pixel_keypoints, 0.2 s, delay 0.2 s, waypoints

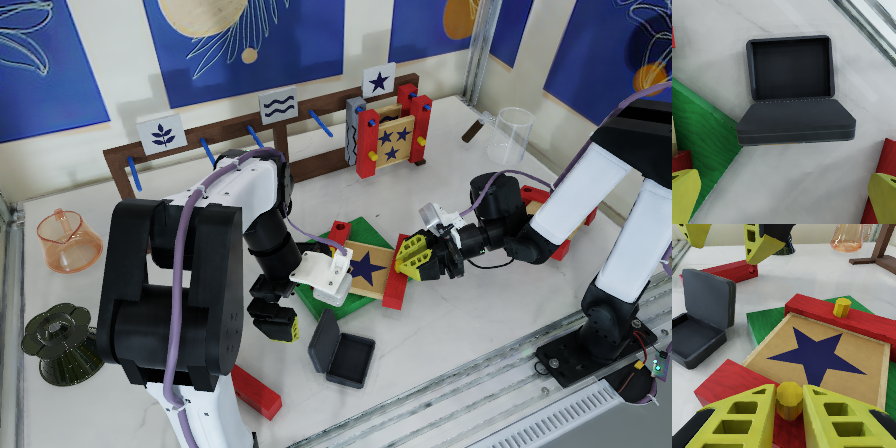R 115 68 813, -95 32 5, -21 -71 67, 14. L -44 128 712, 33 76 56, -38 65 -66, 93. Camera 693, 0 -71 -70

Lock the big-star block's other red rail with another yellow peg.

R636536510572582519568565516 L439541500454671502485589498
